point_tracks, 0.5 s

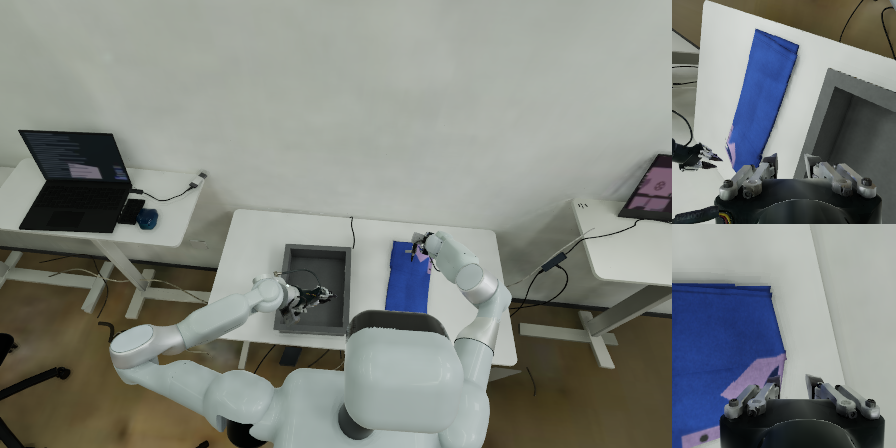R 369 80 1626, 0 1 100, 34 -94 1, 30. L -15 256 1334, 63 17 76, -70 54 46, 31. Camera 1452, 2 -56 -83
0: (429.7, 243.9, 1.506)
1: (420.7, 248.3, 1.626)
2: (424.7, 237.3, 1.626)
10: (308.0, 296.6, 1.243)
11: (326.7, 300.8, 1.345)
12: (336.8, 294.2, 1.322)

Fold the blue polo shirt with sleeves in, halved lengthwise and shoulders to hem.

0: (430.1, 242.7, 1.511)
1: (421.1, 246.9, 1.631)
2: (425.2, 235.7, 1.631)
10: (308.0, 296.5, 1.243)
11: (326.7, 300.7, 1.345)
12: (336.8, 294.1, 1.322)
